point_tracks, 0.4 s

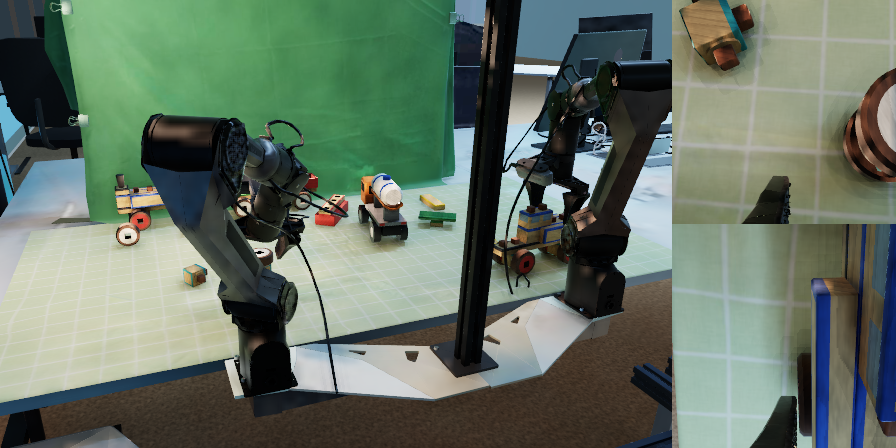R 451 -26 1139, 1 93 37, -43 -33 84, 84. L -144 48 986, -29 58 76, 92 -6 39, 78. Camera 499, 0 -93 -36
0: (559.7, 155.4, 1.095)
1: (571.2, 219.3, 1.096)
2: (533.3, 204.0, 1.183)
10: (269.5, 210.3, 0.895)
11: (282.3, 248.3, 1.005)
12: (229.7, 252.5, 0.966)

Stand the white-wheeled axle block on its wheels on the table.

0: (559.5, 155.5, 1.095)
1: (571.1, 219.4, 1.096)
2: (533.2, 204.2, 1.183)
10: (271.2, 219.0, 0.881)
11: (288.8, 243.3, 1.002)
12: (235.5, 251.1, 0.971)
